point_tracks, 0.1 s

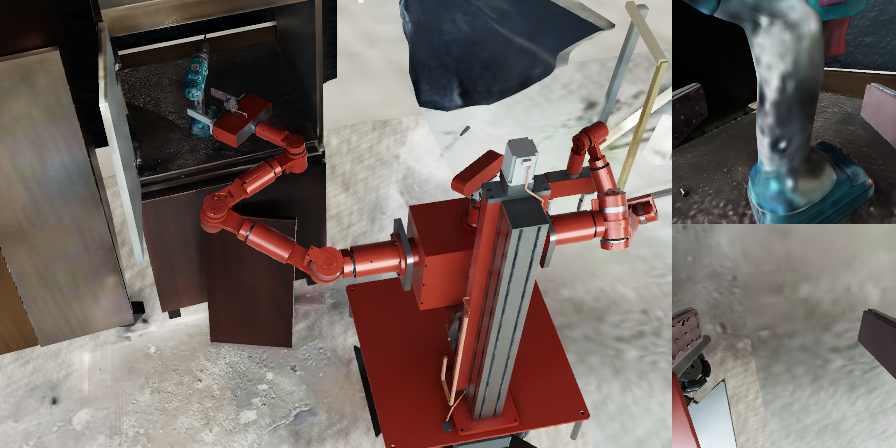R 694 -39 3114, 1 64 77, 98 -15 11, 94. L -359 -330 2771, -84 -40 37, 54 -60 59, 94. Base. Head 33 13. Camera 2032, 0 -64 -77
0: (570.0, 184.9, 3.022)
1: (545.5, 214.0, 3.108)
2: (581.3, 208.5, 3.121)
10: (239.2, 118.6, 2.727)
11: (216.5, 91.6, 2.804)
12: (190.5, 113.8, 2.737)
base: (0.000, 0.000, 0.000)
head: (0.575, 0.234)

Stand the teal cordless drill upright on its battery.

0: (570.1, 184.9, 3.022)
1: (545.6, 214.1, 3.108)
2: (581.4, 208.5, 3.121)
10: (250.2, 122.3, 2.708)
11: (227.0, 95.0, 2.786)
12: (201.1, 117.4, 2.719)
head: (0.572, 0.234)
